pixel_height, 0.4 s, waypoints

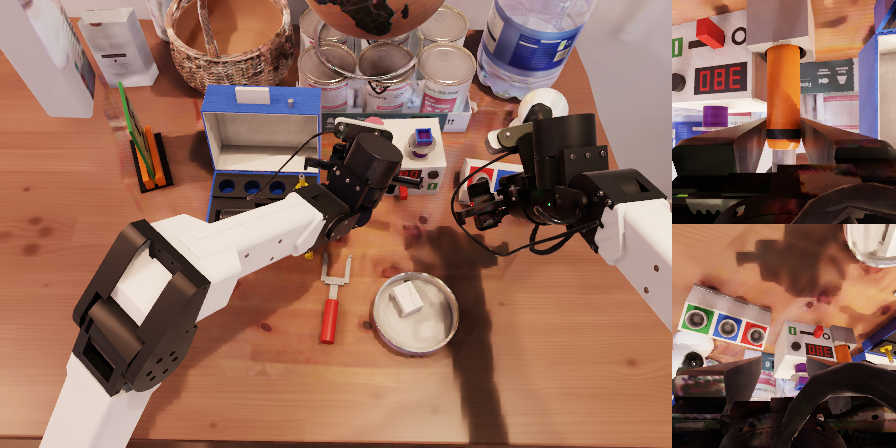R 221 622 397, -18 82 55, -95 0 -31, 43. L 61 671 506, 20 50 84, -97 -1 23, 29. Camera 778, 1 87 49, 100 -1 0

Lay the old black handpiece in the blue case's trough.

R492197156500500500501 L370160092499501500488
